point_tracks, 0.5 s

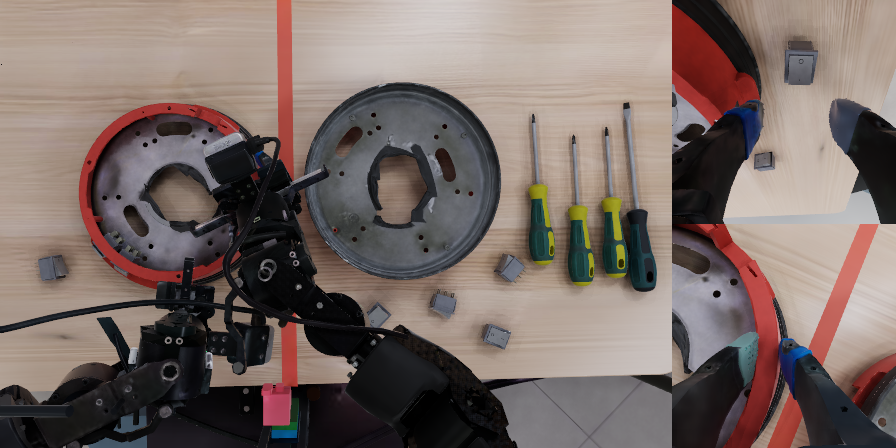R -106 -78 734, -25 -64 72, 91 -41 -4, 13. L -181 117 722, -19 -2 98, -12 99 0, 42. Camera 808, 4 0 -100
0: (264.8, 223.1, 0.647)
1: (235.8, 165.1, 0.735)
2: (260.7, 153.8, 0.734)
10: (176.4, 344.2, 0.604)
11: (180.2, 348.2, 0.722)
12: (186.4, 296.5, 0.722)

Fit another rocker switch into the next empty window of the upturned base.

0: (266.1, 229.0, 0.654)
1: (243.5, 171.4, 0.745)
2: (258.3, 164.6, 0.744)
10: (175.3, 346.1, 0.607)
11: (177.6, 351.1, 0.724)
12: (184.1, 299.1, 0.725)
